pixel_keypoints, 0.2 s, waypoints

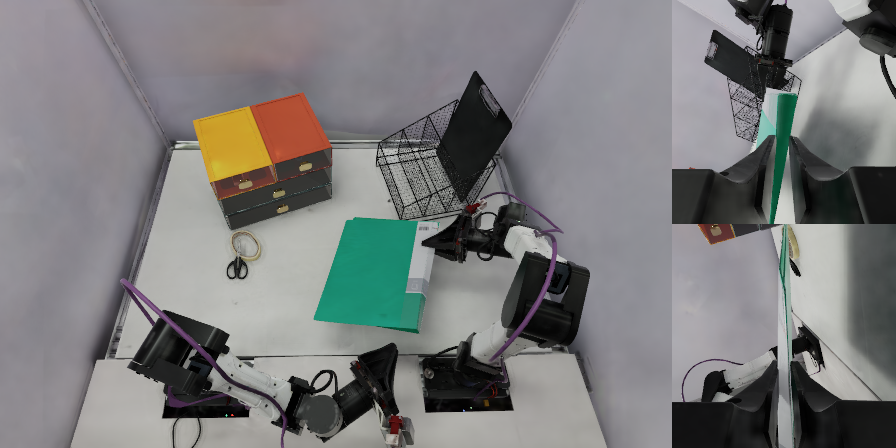R 227 49 921, -88 -14 45, 23 71 66, 10. L 112 253 731, 85 -47 24, 33 82 47, 10. Camera 970, 0 -53 -85

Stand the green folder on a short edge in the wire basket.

R645545472595520491597526485 L502743508555699514551682510
